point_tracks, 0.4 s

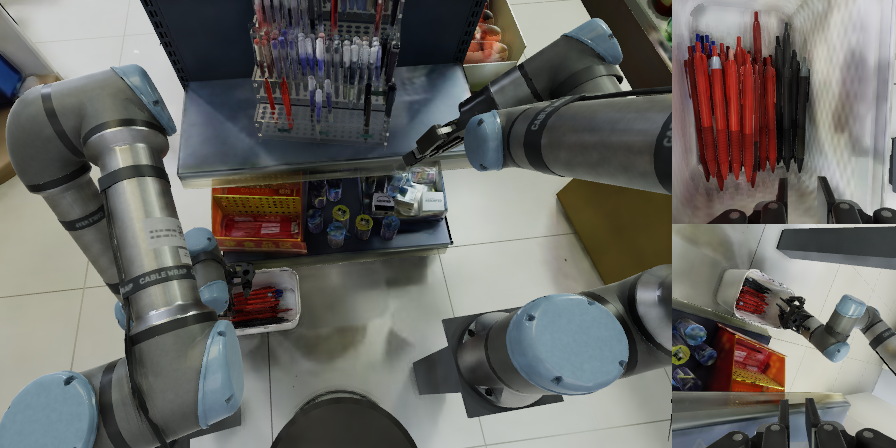R 140 -120 702, -72 41 56, -57 11 -81, 15. L -298 241 1089, 3 66 75, 12 75 -66, 24. Camera 1250, 0 -42 -91
0: (472.4, 122.0, 0.635)
1: (416.1, 158.9, 0.717)
2: (408.2, 158.4, 0.688)
10: (219.9, 286.4, 0.998)
11: (230.4, 315.9, 1.074)
12: (231.4, 302.1, 1.103)

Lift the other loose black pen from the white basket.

0: (473.9, 123.6, 0.638)
1: (417.2, 160.5, 0.718)
2: (409.7, 160.0, 0.689)
10: (221.0, 289.7, 1.016)
11: (231.2, 318.9, 1.091)
12: (232.1, 305.3, 1.120)
